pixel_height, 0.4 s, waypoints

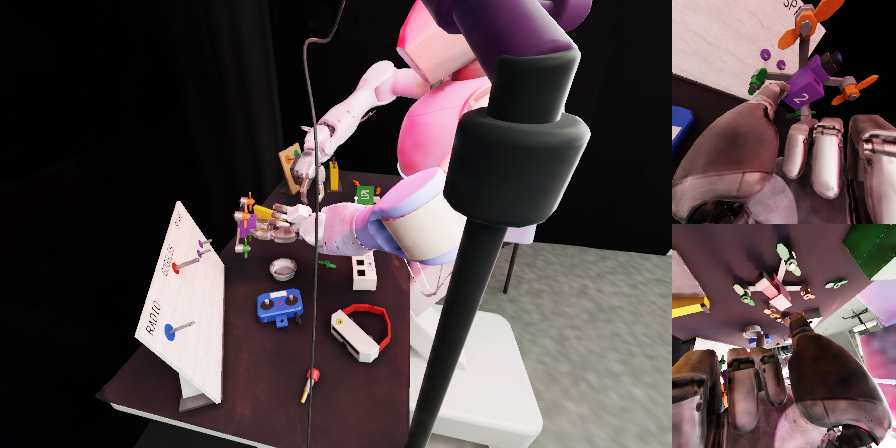R -82 479 865, 3 94 -35, 75 21 63, 44, tips -55 -62 201, -51 -115 201, -28 -74 101, -8 -76 93, 11 -84 84. L -219 441 644, -98 -14 -13, -15 14 98, 28, tips -47 77 195, -47 114 194, -28 79 96, -7 80 91, 13 87 82. Camera 597, 0 55 83, 100 0 0

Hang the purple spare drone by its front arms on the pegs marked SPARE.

R316208094505508487503t500500500i500500500 L241236146515489477491t500500500i500500500
